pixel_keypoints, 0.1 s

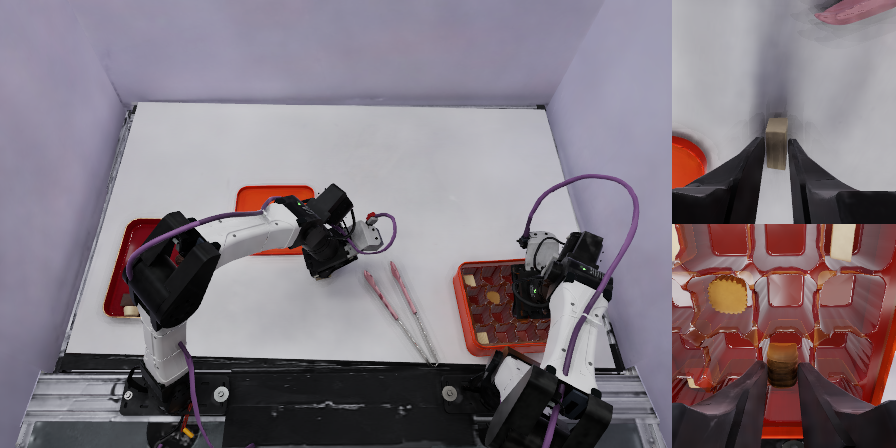R 371 169 935, -2 16 99, 100 -4 3, 21. L -22 98 1018, 34 40 85, 28 82 -50, 17. Camera 951, 0 -52 -86

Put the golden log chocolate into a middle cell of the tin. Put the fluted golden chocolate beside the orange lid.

R713629512678629510692629510 L469538503494588495486547511
